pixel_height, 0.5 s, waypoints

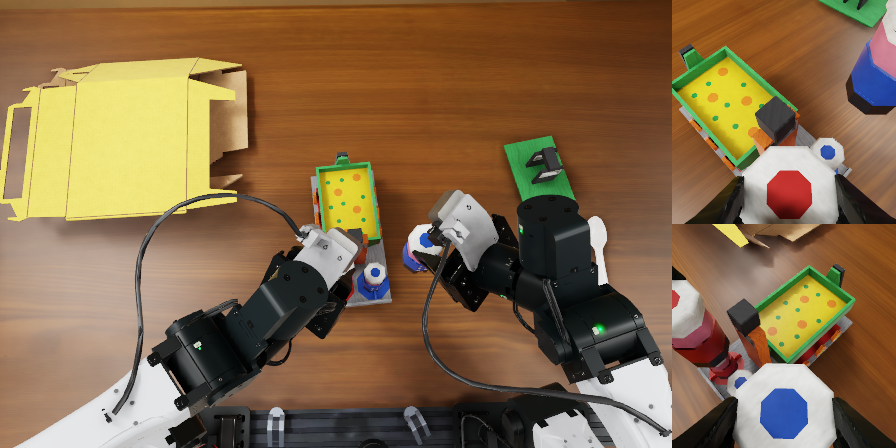R 120 695 201, -60 64 48, 62 0 78, 44. L -4 724 179, 48 64 60, 79 0 -62, 44. Camera 917, 0 95 31, 100 0 0

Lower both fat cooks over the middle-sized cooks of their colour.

R432244222500500500489 L337267183496501503489
